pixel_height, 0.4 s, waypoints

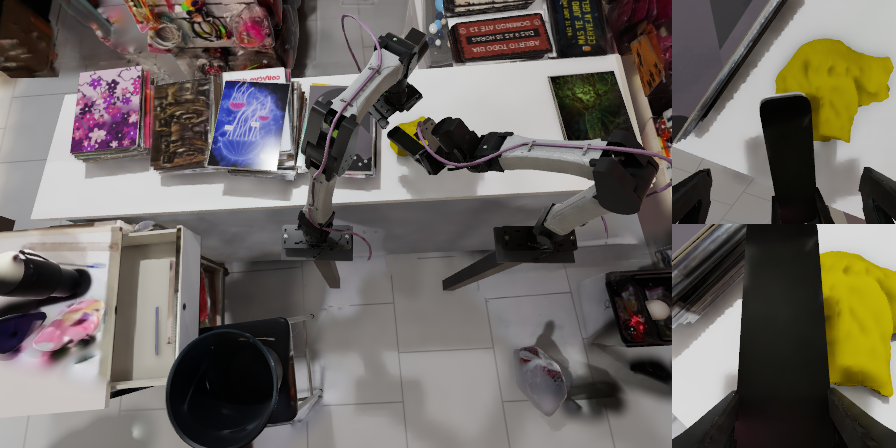R 195 941 470, -43 80 42, 74 5 67, 41. L 112 870 548, 10 99 1, 80 -8 60, 76. Camera 1048, -5 96 27, 100 5 0

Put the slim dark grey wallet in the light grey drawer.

R421141134516507506489 L400120151496496504501
